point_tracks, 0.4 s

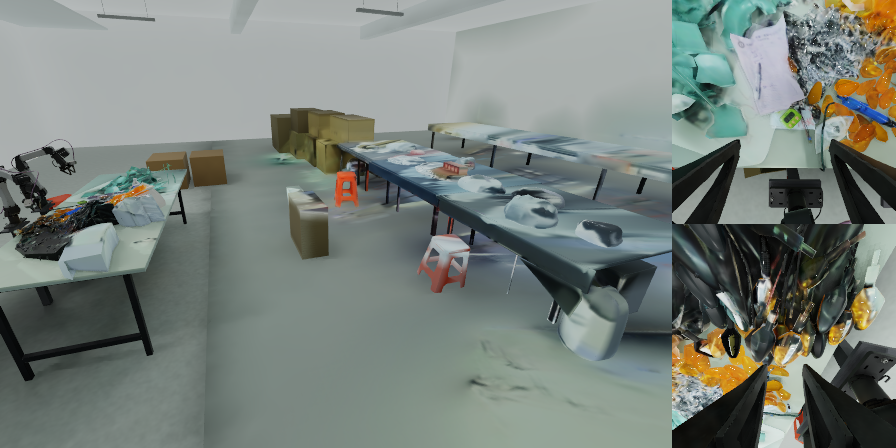R -2301 -116 2511, 6 88 48, -87 28 -41, 35. L -2447 -476 3028, 43 77 47, 31 37 -88, 90. Camera 1052, 0 -92 -39
0: (28.9, 194.5, 2.453)
1: (41.2, 207.9, 2.522)
2: (32.3, 209.8, 2.499)
10: (61.3, 161.5, 2.971)
11: (69.7, 174.0, 2.980)
12: (74.4, 171.3, 3.076)

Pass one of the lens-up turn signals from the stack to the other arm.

0: (28.0, 199.8, 2.443)
1: (39.6, 213.3, 2.513)
2: (31.7, 213.7, 2.505)
